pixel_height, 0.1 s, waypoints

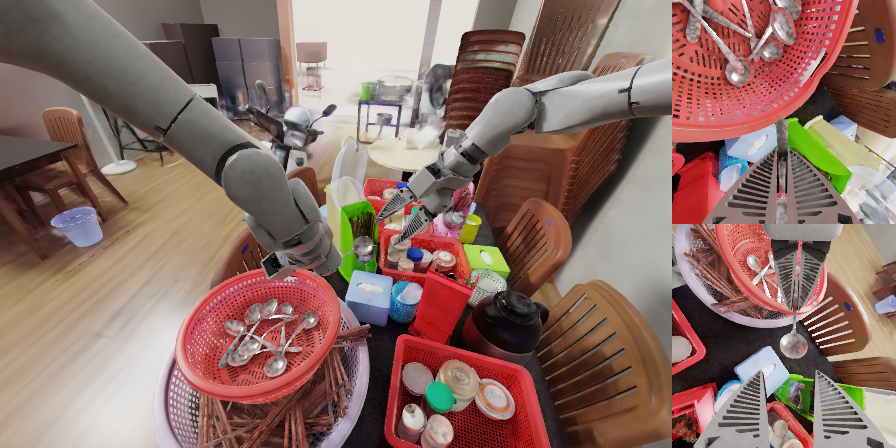R 135 400 534, -49 86 14, -54 -43 72, 64. L -12 465 482, 17 80 57, -49 -44 75, 10. Base. Camera 746, 0 58 81, 100 -1 0

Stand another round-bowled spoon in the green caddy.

R387230344500500502501 L332262281502500499490 B500500501
